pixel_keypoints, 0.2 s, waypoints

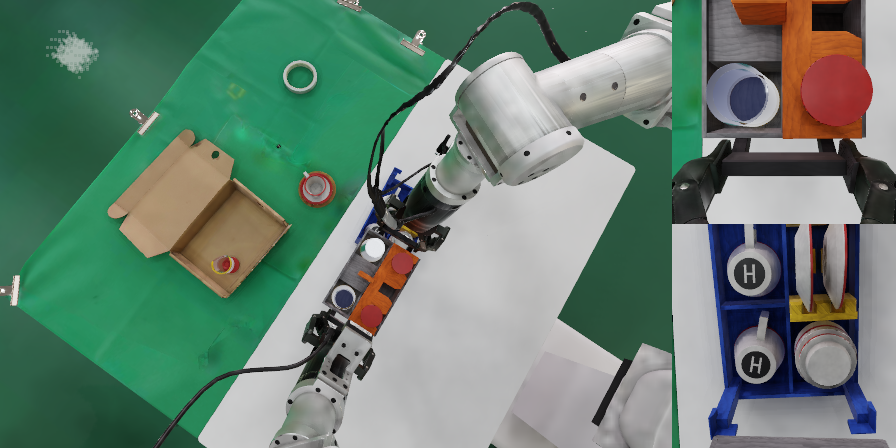R 128 28 692, -14 37 92, 85 53 -8, 76. L 19 200 666, 19 -14 97, 85 53 -8, 76. Camera 886, 0 -15 -99

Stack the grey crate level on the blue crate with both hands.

R590469506549489504582523506 L504682503532656503498620502
